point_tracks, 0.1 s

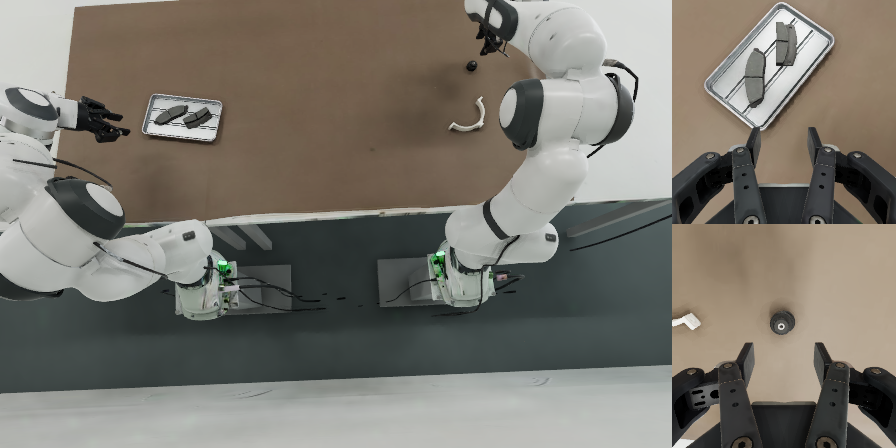R 446 -547 1207, 2 24 97, -12 -96 24, 55. L -605 -279 1118, 44 -5 90, 52 83 -21, 50. Camera 1162, -1 -24 -97
0: (497.0, 15.0, 1.091)
1: (484.8, 55.2, 1.198)
2: (479.7, 34.1, 1.216)
10: (78.3, 116.8, 1.011)
11: (126.9, 134.7, 1.111)
12: (116.9, 115.5, 1.126)

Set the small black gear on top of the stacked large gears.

0: (497.4, 14.7, 1.085)
1: (484.7, 55.4, 1.192)
2: (479.6, 34.2, 1.210)
10: (78.3, 116.8, 1.011)
11: (126.9, 134.8, 1.111)
12: (116.9, 115.5, 1.126)
